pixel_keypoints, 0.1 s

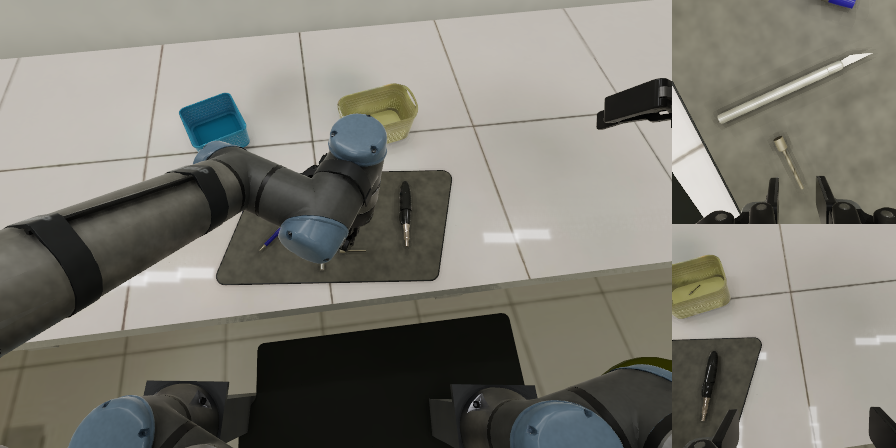R 366 -126 420, 1 -4 100, 100 0 -1, 87. L 32 23 721, 1 43 90, 39 -84 39, 29. Camera 748, -1 -43 -90

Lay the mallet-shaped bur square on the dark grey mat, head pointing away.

L534491527529514522530541524
